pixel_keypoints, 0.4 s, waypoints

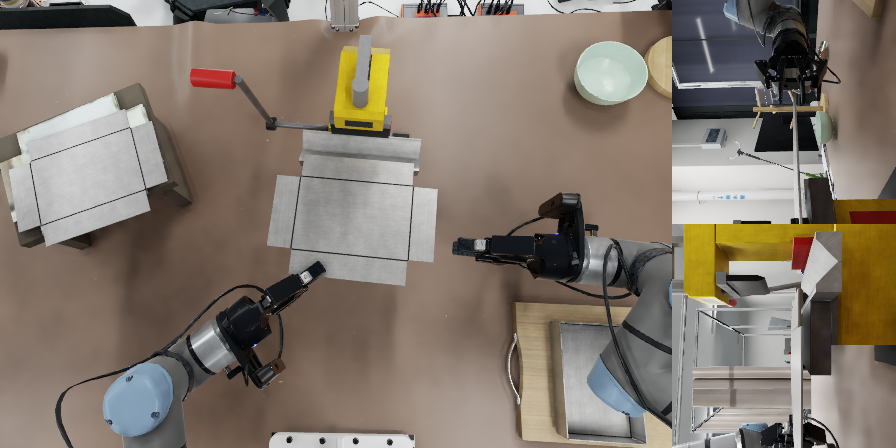R 202 36 665, -99 -11 8, 5 23 97, 32. L -31 75 668, 81 -59 6, 7 20 98, 3. Camera 833, -5 -23 -97

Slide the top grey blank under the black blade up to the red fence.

R664543508592526504587536511 L420635500482569496480568503
